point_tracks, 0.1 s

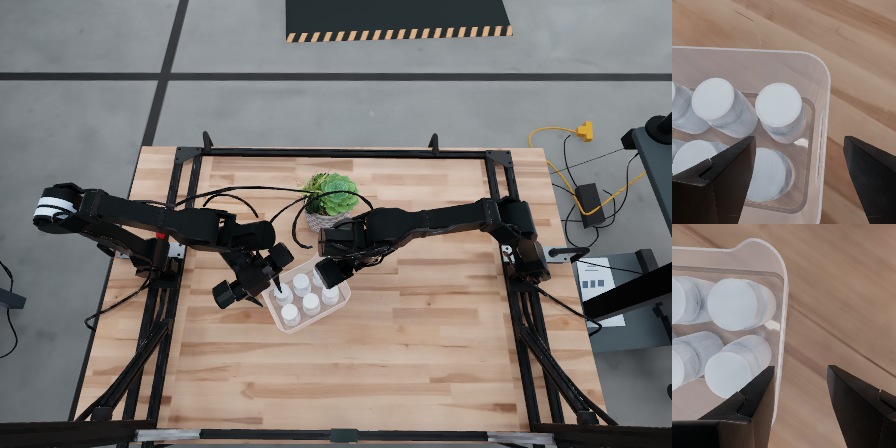R 30 99 974, -23 34 91, 83 -43 37, 27. L -152 163 942, 41 74 53, -81 56 -16, 47. Camera 1046, 1 -42 -91
0: (363.5, 251.9, 0.864)
1: (340.4, 270.7, 0.965)
2: (356.6, 261.4, 0.983)
10: (241.1, 258.9, 0.878)
11: (256.9, 304.3, 0.937)
12: (281.4, 286.9, 0.947)

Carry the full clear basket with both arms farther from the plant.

0: (361.9, 252.7, 0.865)
1: (339.1, 270.7, 0.966)
2: (355.2, 262.1, 0.983)
10: (239.6, 259.7, 0.879)
11: (255.1, 305.2, 0.937)
12: (279.7, 288.7, 0.946)
